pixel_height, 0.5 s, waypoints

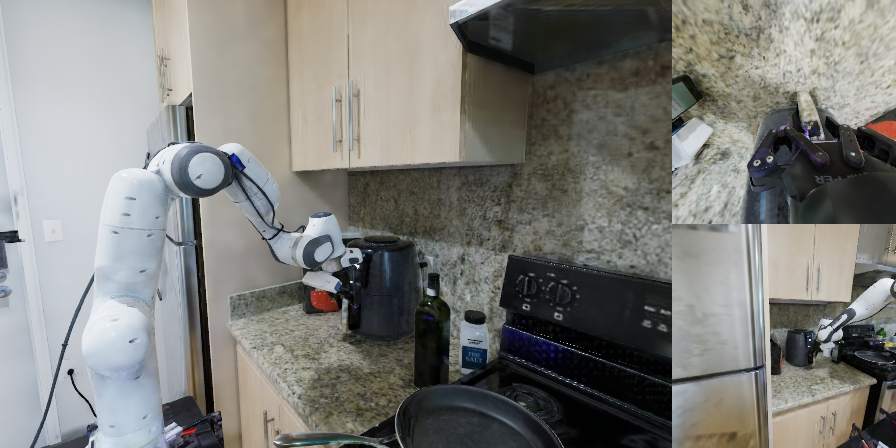R 33 427 1054, 22 95 23, -73 0 68, 60. Camera 552, 0 13 99, 100 2 0

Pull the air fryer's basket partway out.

R349308125502500498501
